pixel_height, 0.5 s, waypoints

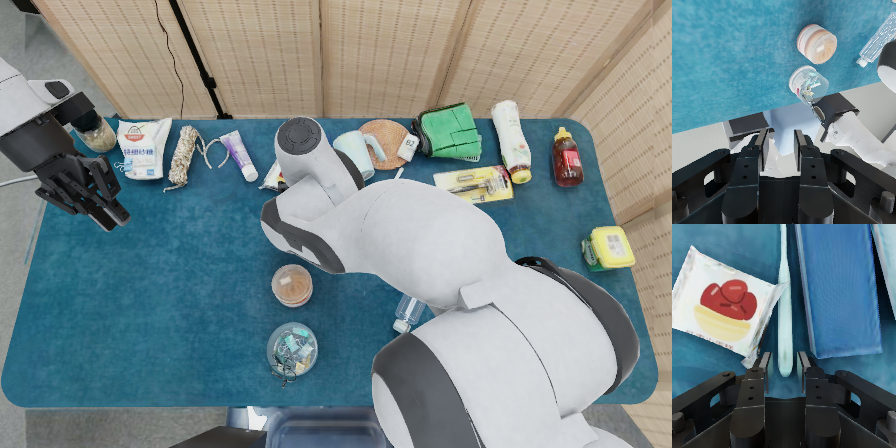R -61 813 399, -2 98 17, 100 1 7, 24. L -338 527 223, 43 76 -48, 89 -44 10, 24. Camera 844, 0 93 37, 100 0 0

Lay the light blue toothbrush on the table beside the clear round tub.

R310196020500500500499 L110216317500500500499
